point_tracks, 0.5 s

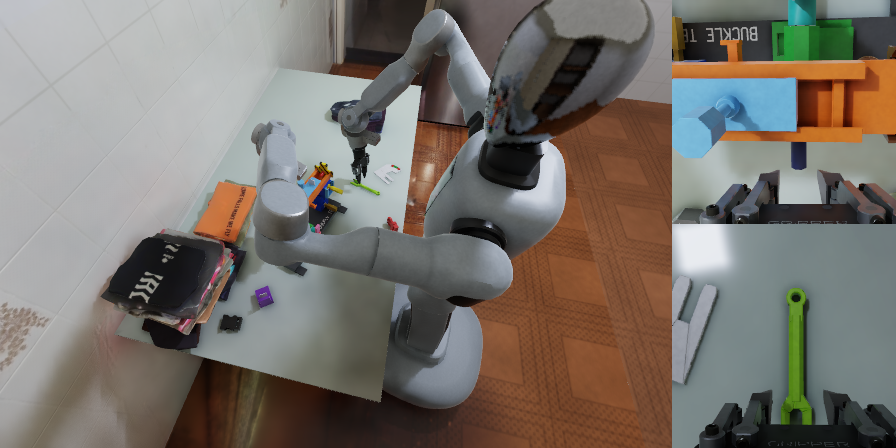R 112 -193 1338, 14 63 76, -55 69 -47, 39. L -188 -86 1072, -10 43 90, -49 76 -42, 29. Camera 1041, 0 -57 -82
0: (359.8, 156.7, 1.246)
1: (365.6, 174.8, 1.351)
2: (358.6, 183.4, 1.324)
10: (279.1, 179.6, 0.964)
11: (277.2, 204.3, 1.062)
12: (285.3, 193.8, 1.082)

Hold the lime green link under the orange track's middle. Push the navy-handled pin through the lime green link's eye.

0: (362.1, 163.2, 1.267)
1: (367.8, 180.5, 1.372)
2: (360.9, 189.2, 1.344)
10: (279.4, 183.5, 0.984)
11: (277.9, 207.5, 1.081)
12: (285.5, 197.4, 1.101)
